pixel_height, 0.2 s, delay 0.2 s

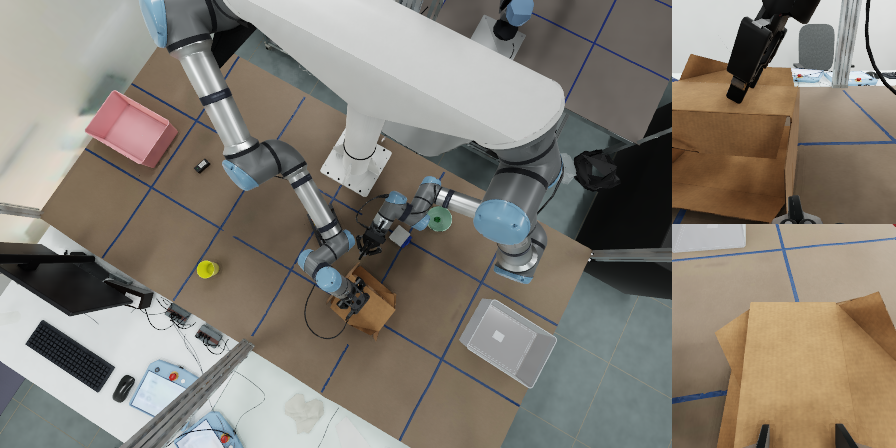R 90 1208 -161, 38 87 -32, -64 0 -77, 59. L 111 1267 5, -45 45 -77, -86 1 51, 0. Camera 1362, 0 99 12, 100 0 0

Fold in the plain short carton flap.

R357297154500500500501 L355262069493497505501
